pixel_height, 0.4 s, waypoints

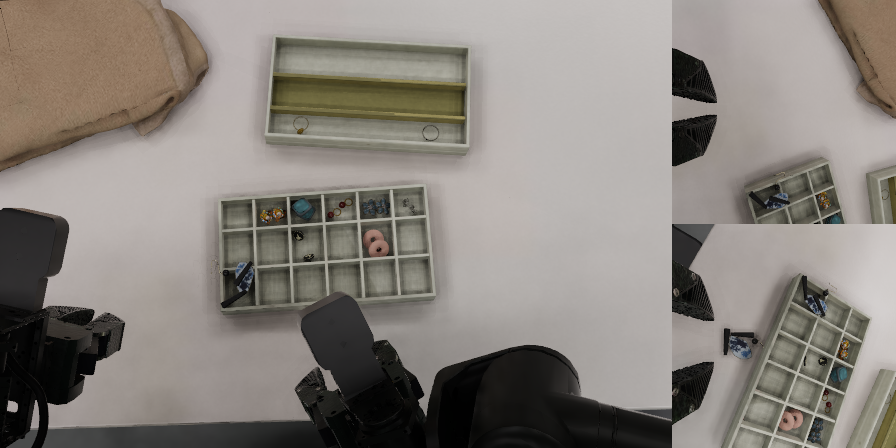R 4 896 95, -20 90 40, 88 -1 47, 40. L -236 858 135, 8 93 36, 98 0 -22, 13. Camera 943, 0 97 26, 100 0 0

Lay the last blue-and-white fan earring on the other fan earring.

R331352012499507500501 L095321085500500500501
